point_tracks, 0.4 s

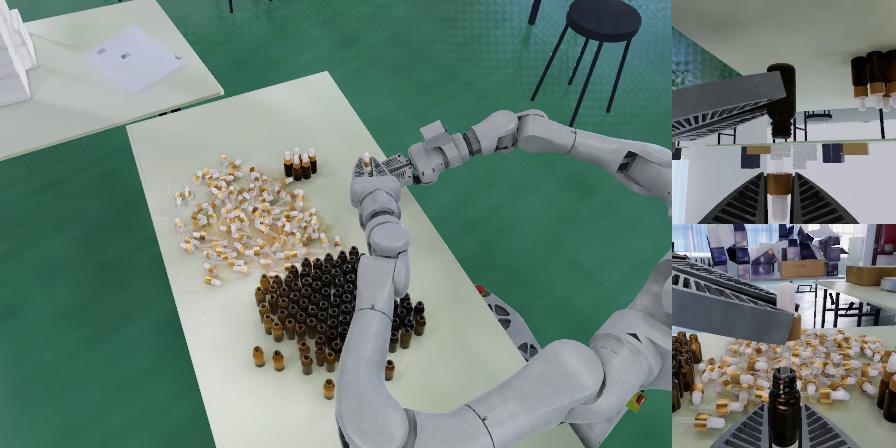R 77 -97 1381, -93 36 4, -26 -74 62, 21. L 69 -136 1316, -8 -56 82, -100 6 -5, 18. Camera 1096, 0 -64 -77
0: (416.5, 164.3, 1.376)
1: (371.2, 188.9, 1.369)
2: (366.2, 176.8, 1.394)
10: (373.8, 191.0, 1.217)
11: (358.4, 163.8, 1.315)
12: (375.1, 162.8, 1.317)

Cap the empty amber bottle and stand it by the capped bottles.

0: (416.6, 164.3, 1.376)
1: (370.5, 187.1, 1.372)
2: (366.9, 178.4, 1.390)
10: (372.9, 199.0, 1.236)
11: (358.8, 171.6, 1.334)
12: (373.1, 170.8, 1.336)
